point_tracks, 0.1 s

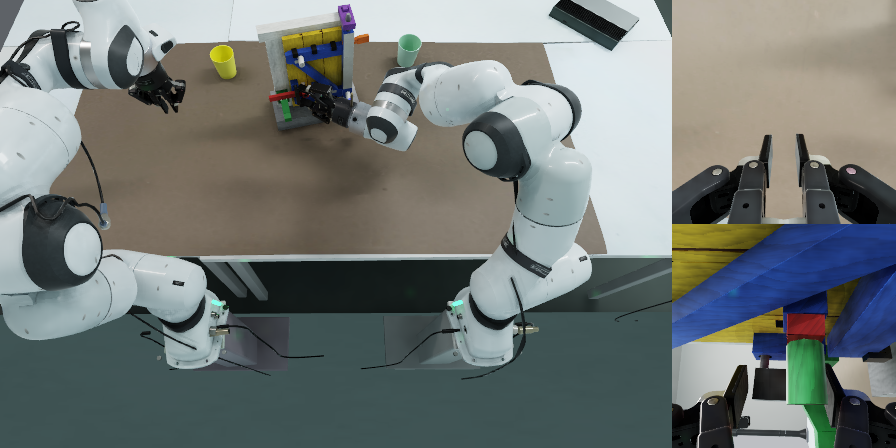R -99 -375 1134, -89 -43 17, 0 38 93, 55. L -425 -299 1002, -1 31 95, 100 -8 3, 22. Camera 1034, 0 -40 -92
0: (338.8, 110.3, 1.113)
1: (301.0, 85.7, 1.099)
2: (303.0, 103.2, 1.168)
10: (149.4, 76.1, 0.888)
11: (178.5, 107.0, 1.003)
12: (162.0, 108.1, 1.001)

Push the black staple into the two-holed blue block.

0: (338.3, 112.2, 1.113)
1: (300.3, 87.9, 1.099)
2: (302.4, 105.5, 1.168)
10: (149.4, 76.1, 0.888)
11: (178.5, 106.9, 1.003)
12: (161.9, 108.0, 1.001)
